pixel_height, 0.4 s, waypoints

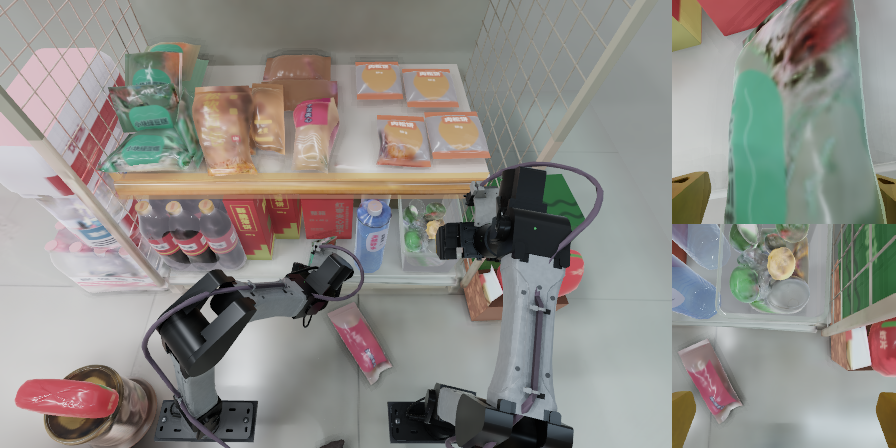R 256 625 370, -1 88 47, 100 0 2, 93. L -58 899 441, -4 74 68, 97 20 -16, 75. Camera 1048, -1 83 55, 100 1 0

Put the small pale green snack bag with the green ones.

R472243423500500500501 L317274146500500500501
